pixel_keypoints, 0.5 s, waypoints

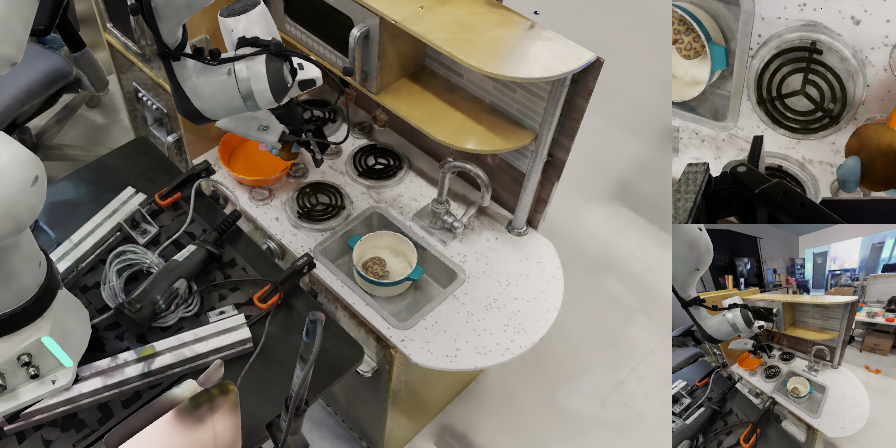R -67 -122 1331, 23 62 75, -82 -29 50, 88. Camera 1136, 0 -64 -77

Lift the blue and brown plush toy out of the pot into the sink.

R474364455495461460461409463
